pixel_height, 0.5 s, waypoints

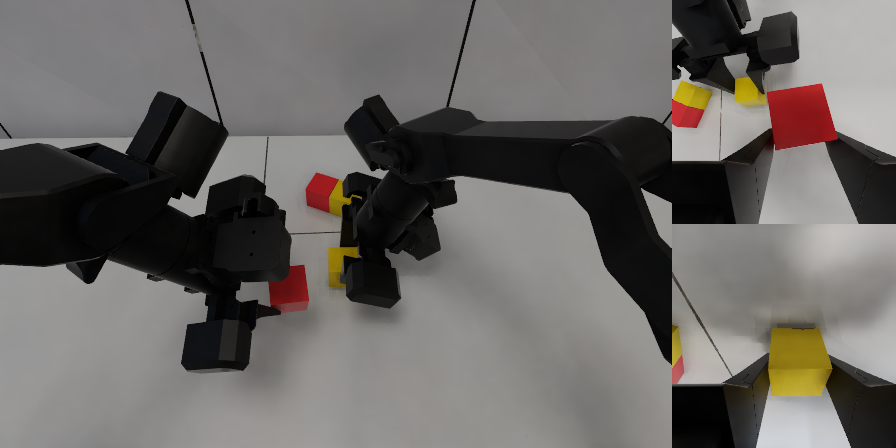R 8 507 328, -40 91 0, 2 0 -100, 36. L -73 414 236, 49 85 18, -2 22 -98, 38. Camera 538, -1 79 62, 100 1 0

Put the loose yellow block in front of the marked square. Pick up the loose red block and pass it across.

R346262036500500499533 L272288124500500500462
